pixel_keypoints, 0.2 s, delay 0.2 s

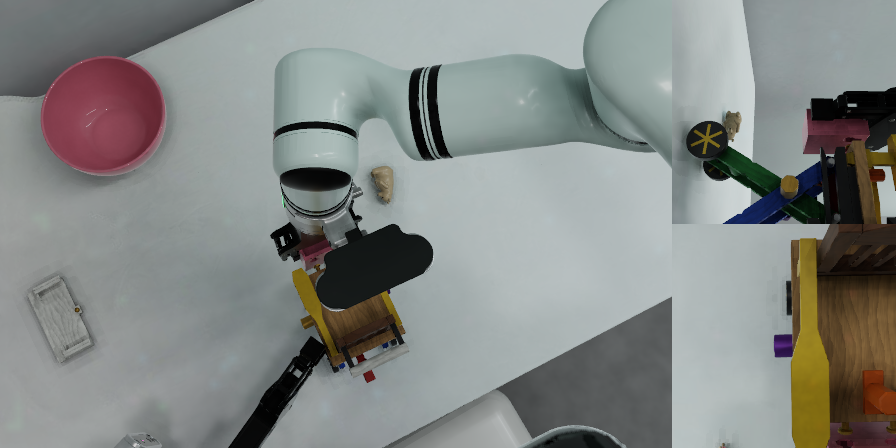R -21 17 851, -2 25 97, -91 40 -12, 46. L -25 133 816, 58 -79 19, 0 -24 -97, 45. Camera 949, 0 -23 -97

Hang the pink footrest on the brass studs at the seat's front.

R480480500489518497473530503 L411827502480675499482684504
